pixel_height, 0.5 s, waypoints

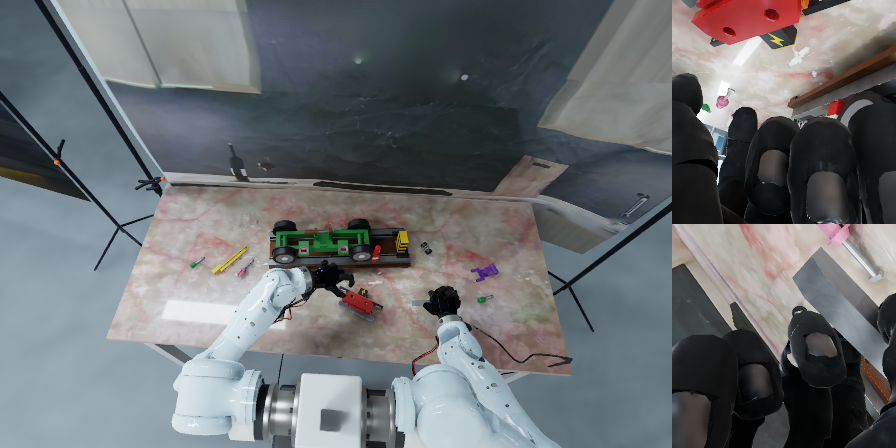R 338 1166 443, 15 95 29, 2 29 -96, 15, tips -24 -129 201, -2 -153 185, -7 -127 125, 12 -123 117, 18 -112 91. L 34 1140 473, 65 65 -39, 52 -1 86, 29, tips -10 128 210, 7 154 199, 4 121 123, 13 120 110, 29 119 94. Camera 1274, 0 84 54, 100 0 0

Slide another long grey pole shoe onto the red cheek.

R398287172532473480485m500500500 L322277199445458481502t500500500i500500500l500500500
